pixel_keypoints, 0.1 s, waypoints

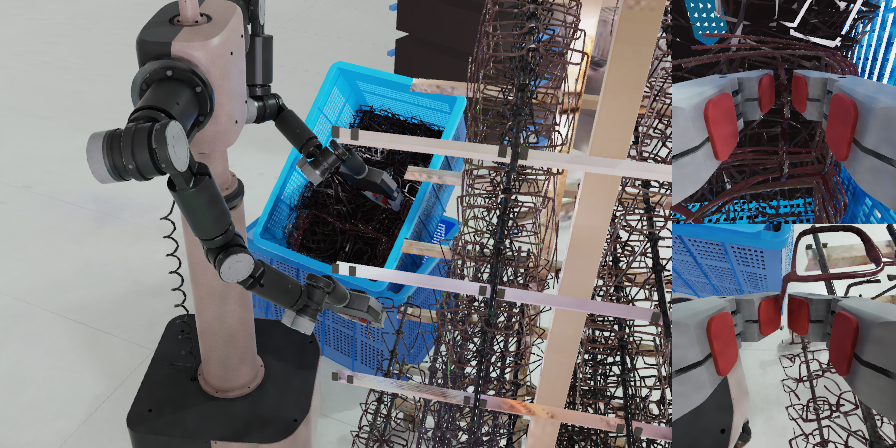R 91 253 1979, 31 31 90, 90 20 -38, 10. L 177 -63 2341, 41 33 85, 80 31 -50, 24. Camera 1821, 0 -83 -56

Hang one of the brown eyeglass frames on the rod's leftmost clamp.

R520629500530641499537644501 L542449500563474499549466501
